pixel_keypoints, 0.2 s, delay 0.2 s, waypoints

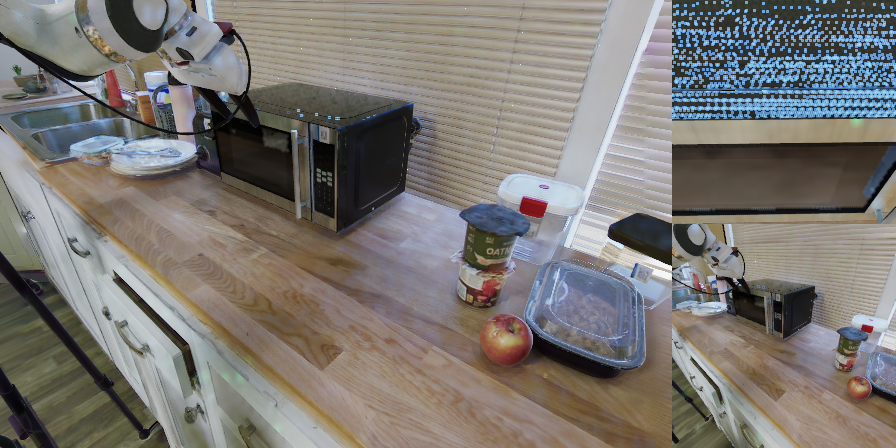R -197 -221 777, 37 49 79, 76 33 -56, 84. Camera 467, 1 -86 -50

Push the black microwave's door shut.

R367269498388334501422348498
